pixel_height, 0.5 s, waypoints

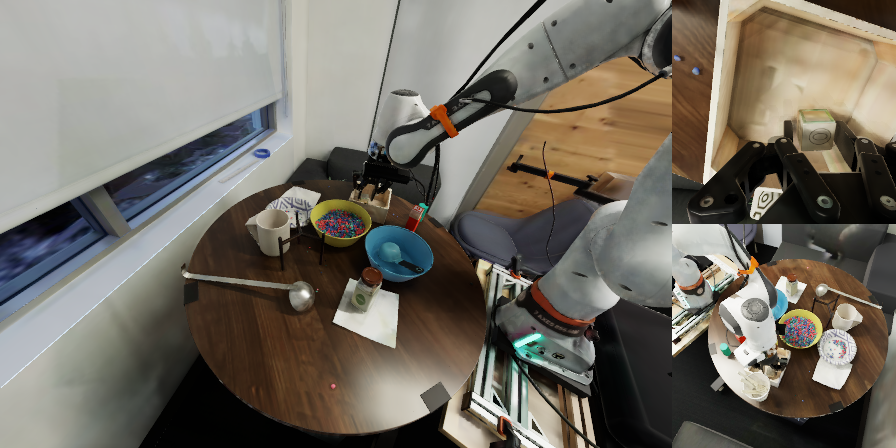R 159 437 674, -7 99 11, -100 -7 2, 45. Camera 468, 8 65 76, 99 -12 0

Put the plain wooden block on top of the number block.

R366197028500500500455
